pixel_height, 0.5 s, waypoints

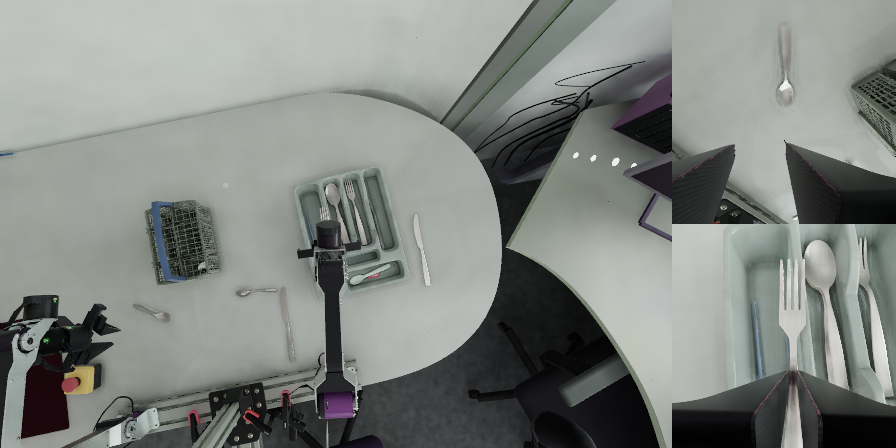R -20 982 53, -6 94 34, 99 0 15, 7. L -574 913 -200, 27 96 -12, 42 -1 91, 34. Camera 1094, 0 99 10, 100 0 0

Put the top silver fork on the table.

R281290111500498500493 L112337182500500500501
